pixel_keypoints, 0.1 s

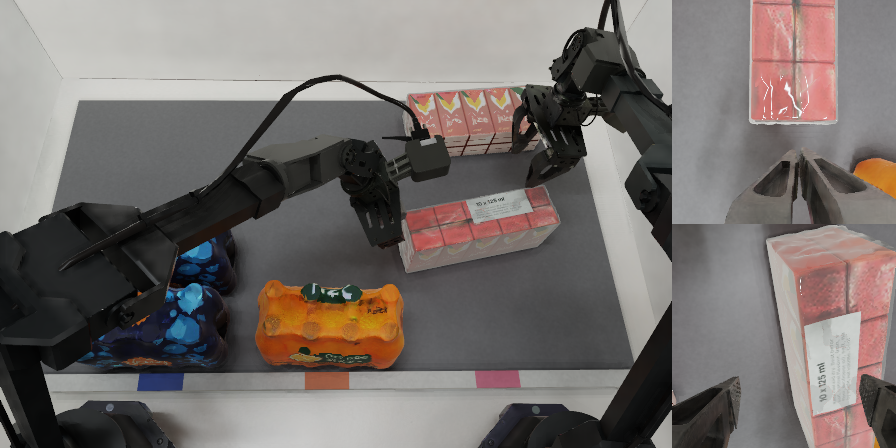R 296 -94 809, -15 62 77, 8 79 -61, 67. L 89 -13 761, 46 31 83, 19 88 -44, 0. Camera 852, 1 -42 -91

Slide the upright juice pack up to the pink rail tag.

R705317514678383513669436508 L530429468567483472564466472
